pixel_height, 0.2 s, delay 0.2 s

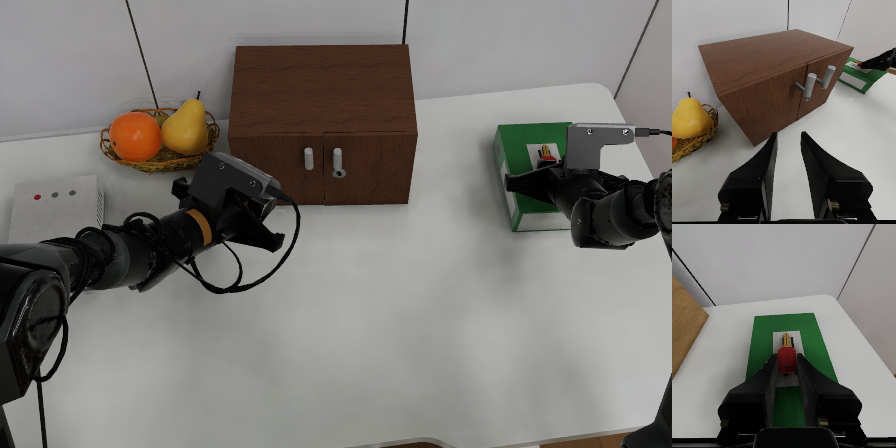R 316 794 641, 1 56 83, 100 1 -2, 23. L -102 745 551, 49 49 72, 83 -1 -56, 28. Camera 869, 0 83 56, 100 0 0

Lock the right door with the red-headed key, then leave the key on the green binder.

R553170068500501500477 L259197124500500500501
